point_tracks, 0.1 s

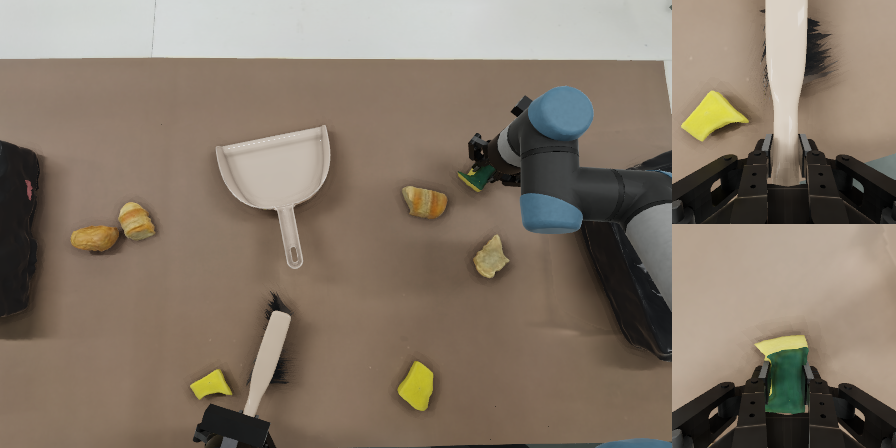R 301 -106 869, -2 16 99, 77 63 -8, 26. L -155 342 744, 2 0 100, 96 29 -2, 21. Camera 874, 2 -15 -99
0: (510.8, 152.1, 0.750)
1: (476.6, 164.2, 0.870)
2: (494.7, 178.3, 0.867)
10: (226.7, 460.9, 0.624)
11: (257.3, 426.3, 0.744)
12: (234.4, 419.0, 0.745)

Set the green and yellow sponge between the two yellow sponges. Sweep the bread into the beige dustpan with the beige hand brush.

0: (503.3, 167.4, 0.697)
1: (473.0, 182.1, 0.817)
2: (482.0, 188.1, 0.815)
10: (185.3, 459.7, 0.575)
11: (218.0, 420.0, 0.695)
12: (205.6, 417.3, 0.695)
